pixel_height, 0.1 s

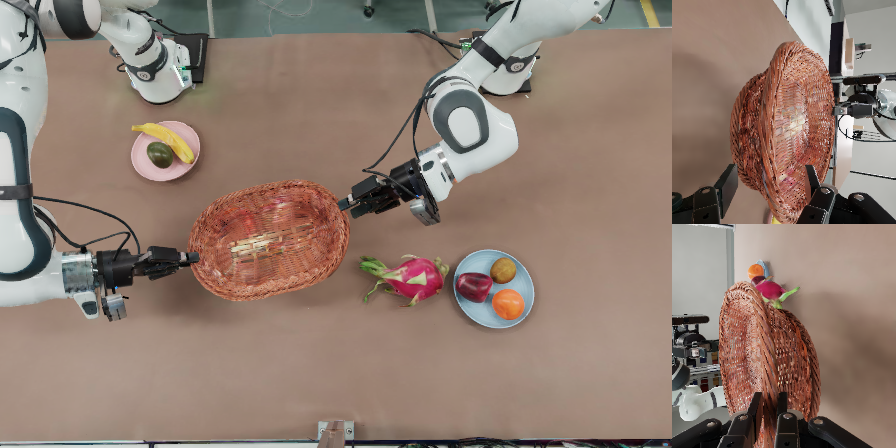R -324 823 232, 87 42 25, -41 91 -11, 13. L 8 804 335, -87 43 -25, -42 -90 -11, 57. Camera 1045, -2 94 35, 100 2 0

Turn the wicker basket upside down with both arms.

R192259222500500500487 L346213237500499501499
